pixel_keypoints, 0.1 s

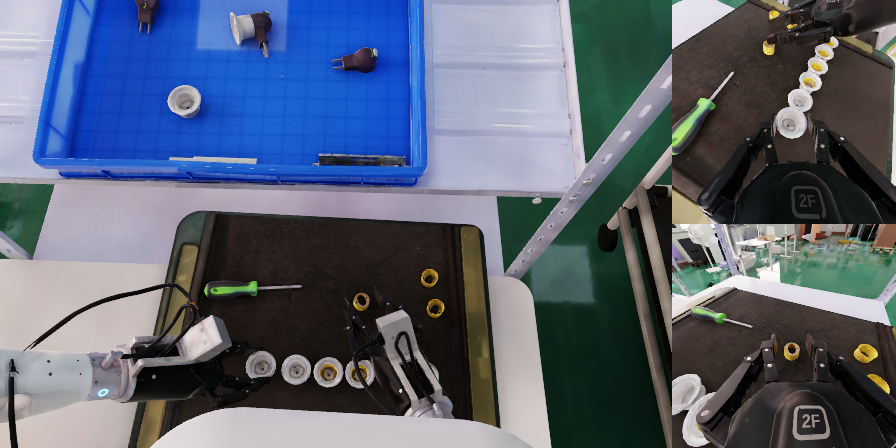R 46 126 998, -36 -58 73, 92 -35 17, 43. L -118 230 953, 71 10 70, 41 74 -53, 47. Camera 1033, 0 -43 -90

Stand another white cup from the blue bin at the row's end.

R556688500509622500544599500 L370722513438734516428694507
